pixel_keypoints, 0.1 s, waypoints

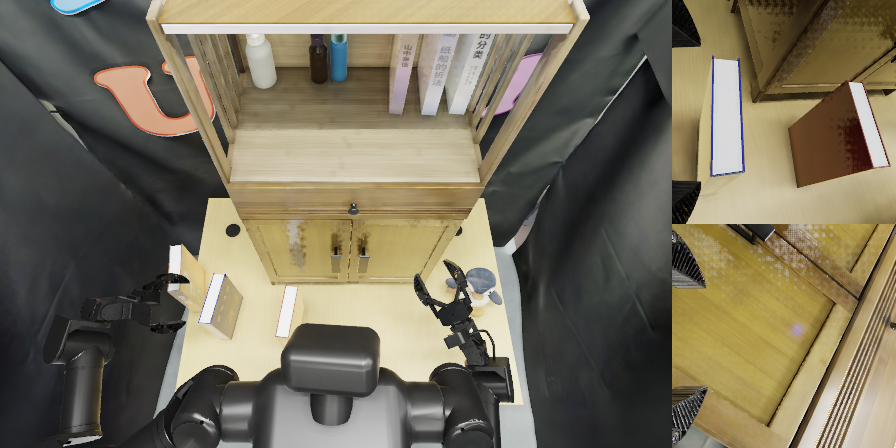R 258 119 1078, -44 -87 21, 77 -49 -42, 82. L -422 222 1133, 56 9 82, -8 100 -6, 105. Camera 1423, -1 -45 -89

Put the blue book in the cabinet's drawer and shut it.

R603611465564562448593541435 L320601495348633499365583493
